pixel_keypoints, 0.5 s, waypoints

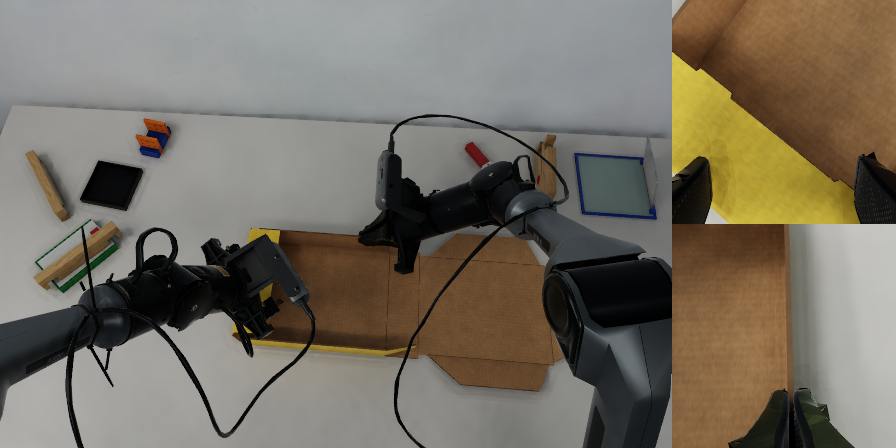R 49 20 860, -71 27 65, 8 -89 45, 2. L -107 87 802, 30 7 95, 55 80 -23, 61. Camera 821, 0 -46 -89

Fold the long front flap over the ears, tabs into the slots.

R599484503534525502534510500 L364570526432630498396553529
